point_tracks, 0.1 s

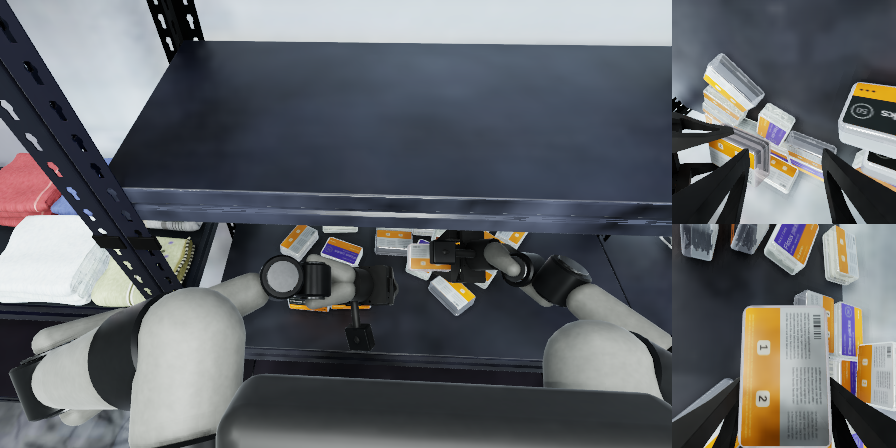R 210 69 817, -56 12 82, 2 -99 15, 56. L 90 126 765, 54 21 81, -84 13 53, 51. Camera 783, -1 -63 -78
0: (488.2, 254.5, 0.719)
1: (437.9, 276.2, 0.812)
2: (437.2, 239.2, 0.823)
10: (350.6, 283.9, 0.667)
11: (366.2, 289.7, 0.784)
12: (399.3, 288.2, 0.746)

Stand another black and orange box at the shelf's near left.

0: (489.4, 262.1, 0.716)
1: (438.3, 272.5, 0.812)
2: (434.7, 255.7, 0.811)
10: (354.6, 290.9, 0.658)
11: (376.0, 289.3, 0.773)
12: (407.9, 299.2, 0.727)
